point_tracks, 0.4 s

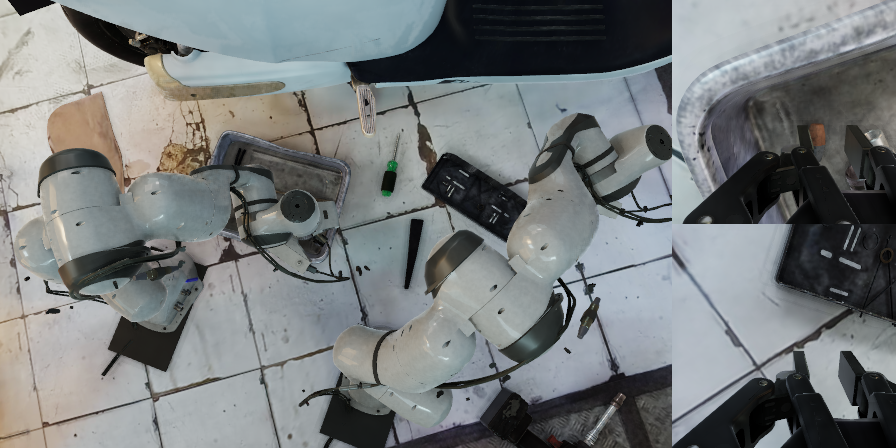R 537 -108 1217, -15 12 98, -95 -30 -11, 30. L -84 25 1323, -2 18 98, -82 -57 9, 33. Camera 1338, -3 -14 -99
0: (581.5, 170.0, 1.099)
1: (559.6, 183.9, 1.220)
2: (541.4, 177.7, 1.214)
10: (302.9, 225.5, 1.205)
11: (297.2, 227.6, 1.325)
12: (312.9, 238.7, 1.321)

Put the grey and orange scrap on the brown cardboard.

0: (581.7, 169.9, 1.099)
1: (559.7, 183.9, 1.220)
2: (541.4, 177.7, 1.214)
10: (305.7, 225.2, 1.217)
11: (300.1, 227.9, 1.337)
12: (315.8, 238.8, 1.332)
